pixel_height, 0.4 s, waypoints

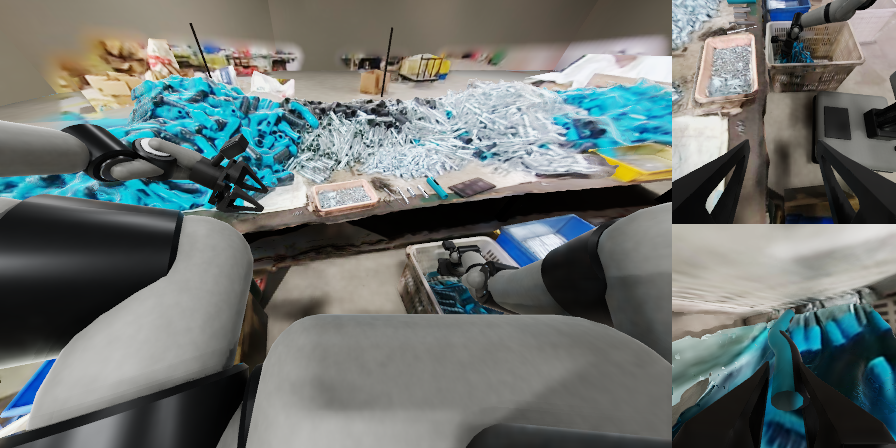R 471 745 431, 2 95 32, 100 0 -7, 29. L -180 279 356, 76 64 8, 11 0 -99, 67. Base. Camera 1024, 0 72 70, 100 0 0

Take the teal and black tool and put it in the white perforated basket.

R441272269500500500471 L261198746500500500499 B500500500
